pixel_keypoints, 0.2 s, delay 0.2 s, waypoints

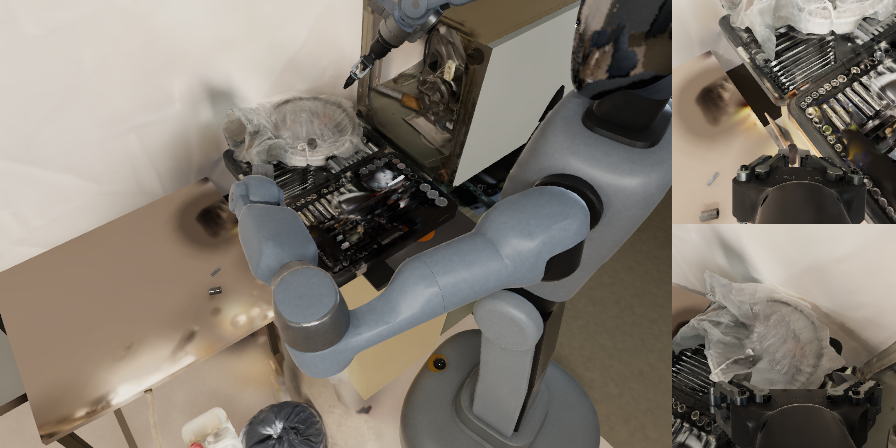R 48 -402 1315, -47 36 80, 50 -64 58, 103. L -159 8 1186, -3 19 98, 100 2 2, 12. Camera 941, -1 -66 -75

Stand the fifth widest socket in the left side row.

L460512496460506498453508496
